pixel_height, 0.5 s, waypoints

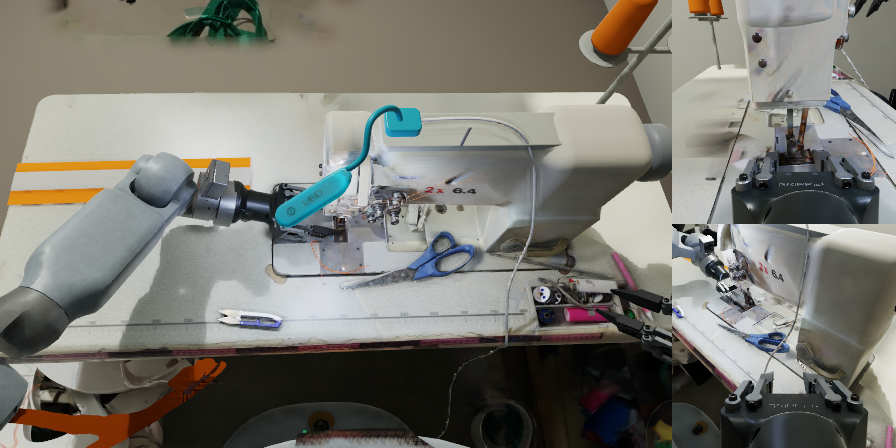R 394 588 162, -56 62 56, 71 0 70, 36. L 39 745 346, 94 35 0, 0 1 -100, 42. Camera 756, 4 91 41, 100 -5 0

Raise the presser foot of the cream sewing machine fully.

R612303167500500500501 L338221011500501500482
